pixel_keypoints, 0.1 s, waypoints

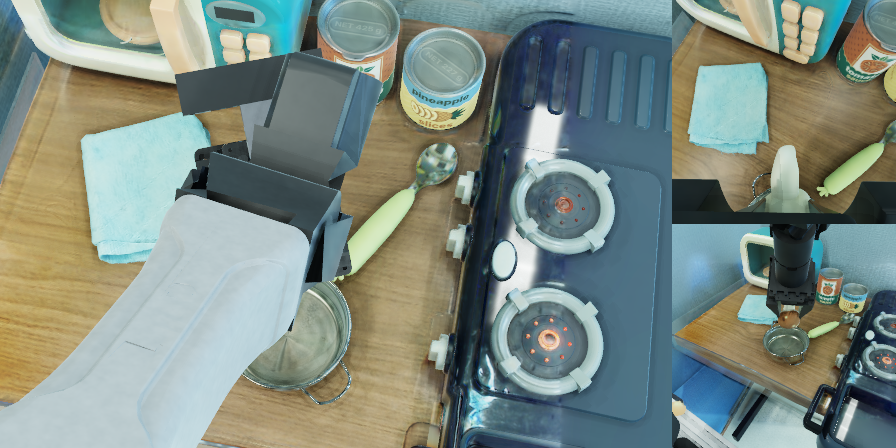R -44 29 741, -14 -9 99, 97 -20 12, 36. Camera 756, 0 -40 -92

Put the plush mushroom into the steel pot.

R466629462406614466472580469
